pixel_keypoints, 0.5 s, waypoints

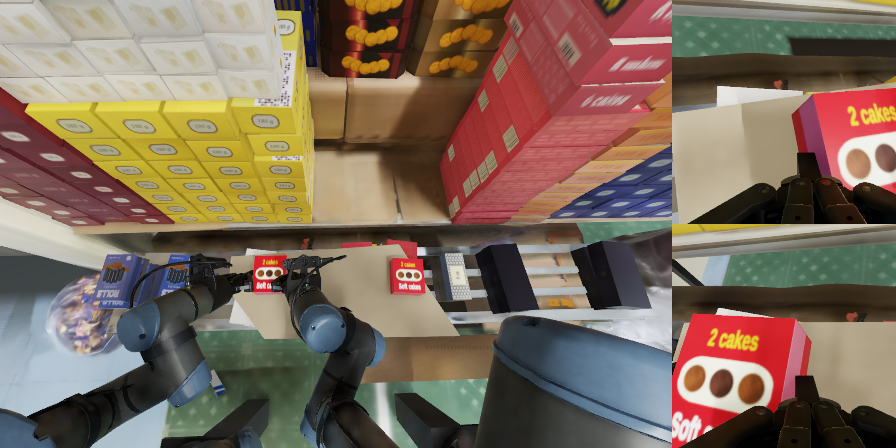R -128 140 741, -35 -16 92, 94 -7 35, 0. L -239 143 739, 34 -13 93, 94 3 -34, 0. Camera 1294, 2 -38 -93

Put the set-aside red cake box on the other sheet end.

R452604503438581500448578504 L373605504410581503404580503
